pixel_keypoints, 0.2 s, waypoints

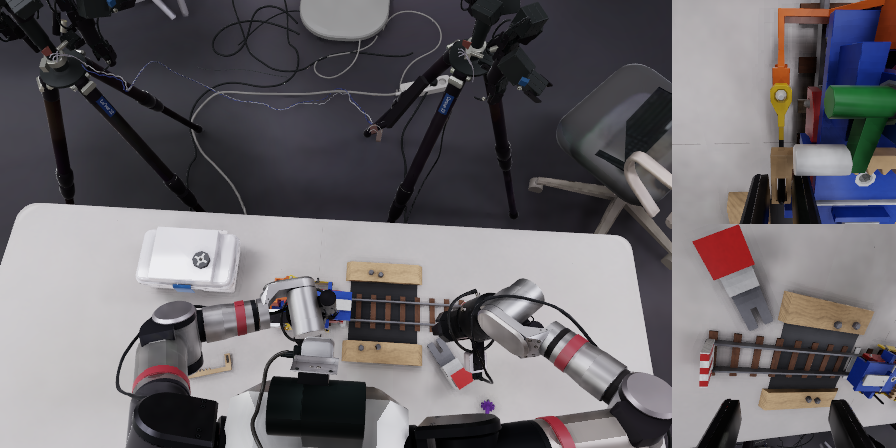R 263 238 1155, -26 33 91, -95 6 -30, 60. L -63 261 1275, 1 36 93, 9 -93 36, 14. Camera 1358, -1 -37 -93

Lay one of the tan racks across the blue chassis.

R640641500629650501597657499 L473639500476640501475665499
